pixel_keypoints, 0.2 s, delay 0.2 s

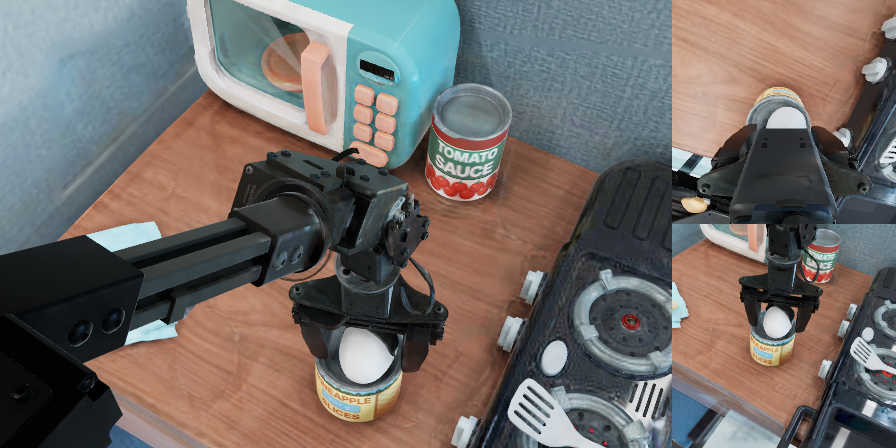R 21 81 579, 3 58 81, 98 13 -13, 50. Camera 590, 0 -59 -80

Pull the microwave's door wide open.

R526461445472610457583636454
